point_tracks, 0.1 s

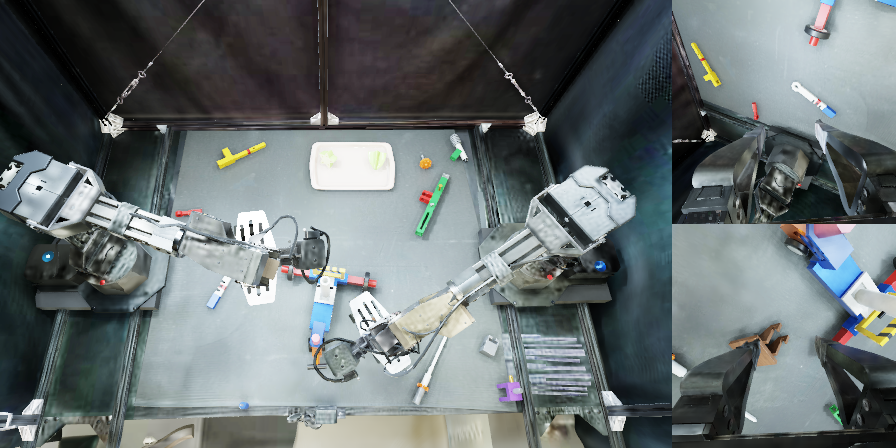R 65 218 858, -20 25 95, -51 -85 12, 49. L -155 53 780, -16 -1 99, 11 99 3, 49. Camera 974, 2 -41 -91
0: (386.5, 330.0, 0.744)
1: (376.6, 346.0, 0.853)
2: (359.2, 316.1, 0.862)
10: (249.6, 258.4, 0.662)
11: (254.5, 271.0, 0.781)
12: (250.1, 233.8, 0.779)

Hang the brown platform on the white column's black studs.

0: (386.0, 327.5, 0.748)
1: (375.6, 345.7, 0.855)
2: (361.5, 313.9, 0.868)
10: (249.8, 271.0, 0.658)
11: (259.2, 276.2, 0.780)
12: (251.7, 239.8, 0.773)
